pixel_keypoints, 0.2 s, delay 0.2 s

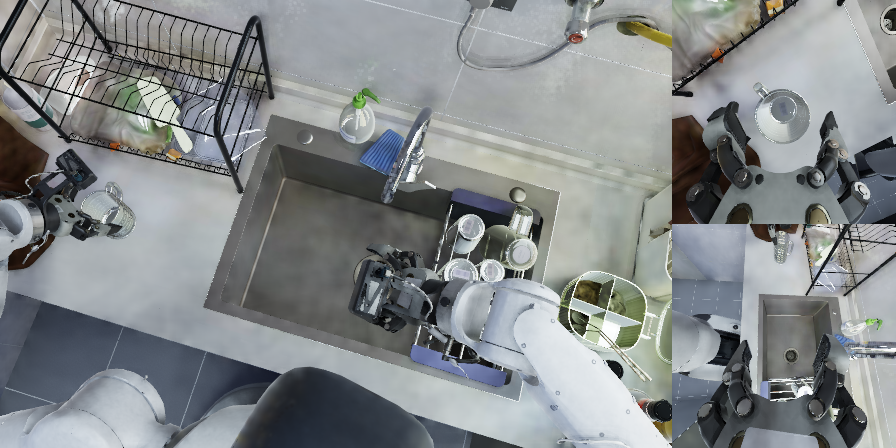R 41 83 854, -74 -16 66, 31 -94 12, 90. L -452 -31 1111, 43 -18 89, 70 69 -19, 101. Camera 1173, 0 -27 -96

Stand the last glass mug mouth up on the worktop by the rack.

R596613500516639500540529500 L209490435289509441245437443
